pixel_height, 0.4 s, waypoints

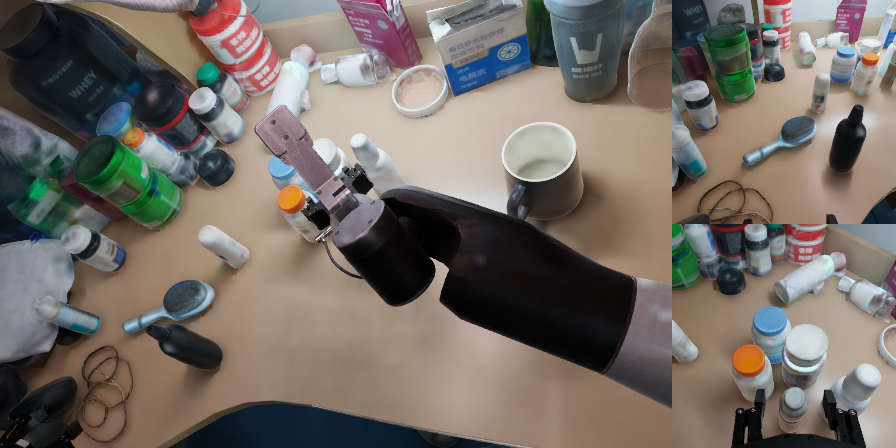R -253 566 372, -46 56 69, 83 0 55, 56. L -668 563 94, 24 57 79, 96 0 -29, 69. Camera 706, -35 81 46, 92 40 0

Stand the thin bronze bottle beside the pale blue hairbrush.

R337195112500500500499
